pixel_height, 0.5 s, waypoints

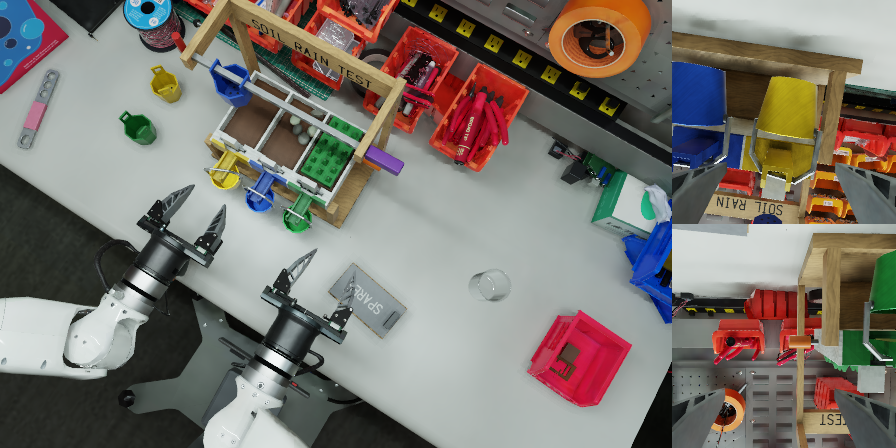R -6 778 67, 50 16 85, -86 0 50, 70. L -229 822 192, 50 12 86, -86 13 49, 67. Camera 921, 0 98 18, 100 0 0

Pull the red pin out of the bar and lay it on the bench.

R331268144500500500499 L193175151455496451488
